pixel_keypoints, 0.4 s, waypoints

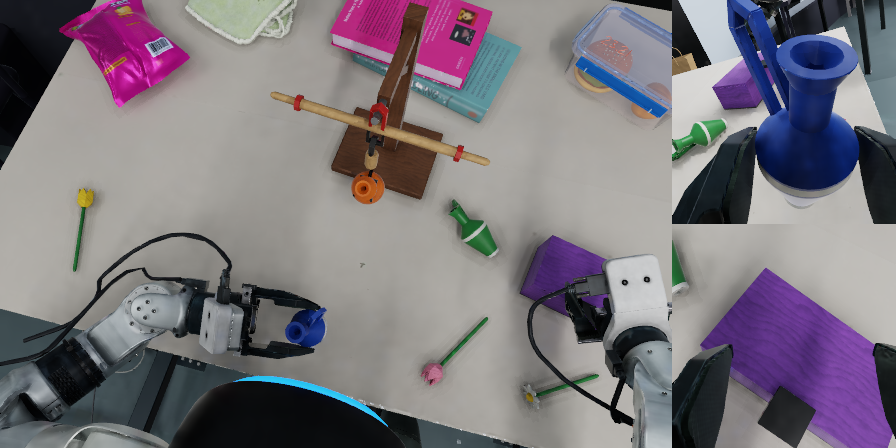R 317 73 586, 9 -46 88, 97 -14 -17, 61. L -32 118 554, 99 14 1, -14 99 -6, 42. Camera 693, 0 -37 -93

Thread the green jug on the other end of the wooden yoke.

R779605523691570530756532544 L369632500470685501475623499
